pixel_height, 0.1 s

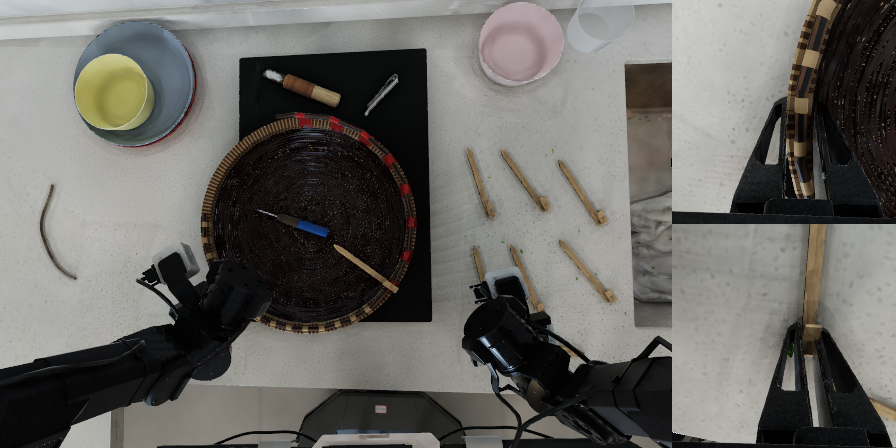R 165 688 -100, -7 96 25, 97 1 24, 7. L -239 658 -44, -24 88 40, 86 1 51, 14. Camera 706, -10 99 5, 100 10 0

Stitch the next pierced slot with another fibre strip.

R503322052498497498493 L219277047500500500486
